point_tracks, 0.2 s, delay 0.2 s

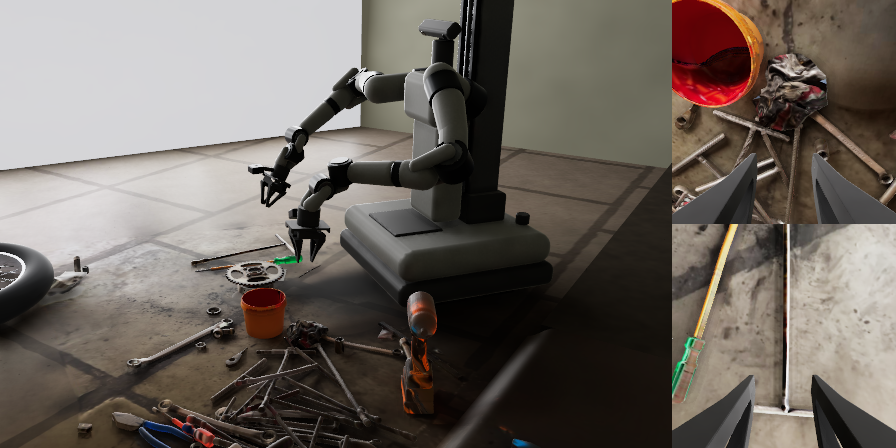R -233 -72 2271, -42 90 8, -51 -31 81, 35. L -80 86 1733, -10 95 31, 94 -1 35, 34. Camera 887, 0 -94 -34
0: (281.2, 169.9, 2.261)
1: (269.9, 204.9, 2.249)
2: (262.9, 200.2, 2.294)
10: (308.9, 212.8, 1.697)
11: (314.9, 257.2, 1.743)
12: (294.7, 257.9, 1.724)

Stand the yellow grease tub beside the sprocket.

0: (281.2, 169.9, 2.261)
1: (270.0, 204.9, 2.249)
2: (262.8, 200.1, 2.294)
10: (309.8, 214.0, 1.699)
11: (317.1, 257.9, 1.747)
12: (296.5, 259.2, 1.728)
